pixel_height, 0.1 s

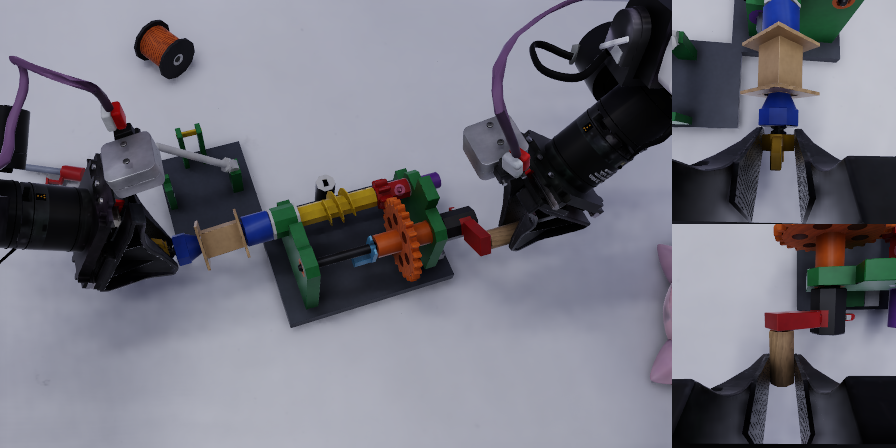R 206 592 312, -58 77 -26, -32 8 94, 18. L -139 618 294, 83 52 21, 33 -16 -93, 24. Camera 706, 5 88 47, 100 -5 0

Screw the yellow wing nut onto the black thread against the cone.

R513231116500500500482 L166250088499499500476
